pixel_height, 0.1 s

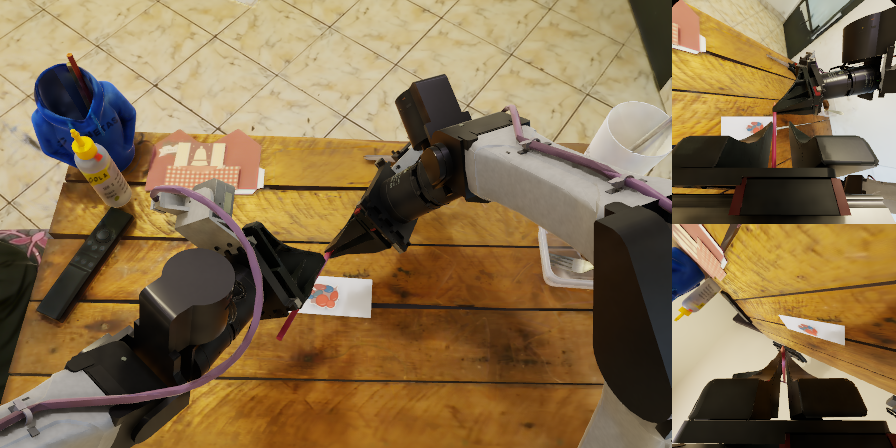R 9 616 297, -65 76 0, 67 56 -49, 6. L -28 575 258, 47 35 81, 73 -67 -14, 25. Camera 698, 1 88 47, 100 -1 0

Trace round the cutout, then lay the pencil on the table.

R337245082500500500494 L307278101498501502499
